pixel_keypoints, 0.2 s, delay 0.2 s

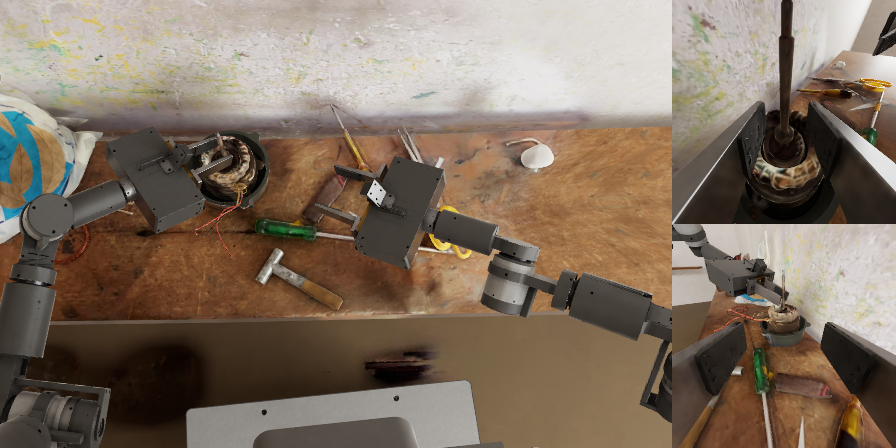R -4 -53 1126, -88 -30 36, 41 -85 31, 64. L -196 -118 1177, 76 -40 51, 58 76 -28, 33. Camera 1195, 0 -33 -94

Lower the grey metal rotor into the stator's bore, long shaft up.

R567483500486485499510415500 L308437484380414487365381486
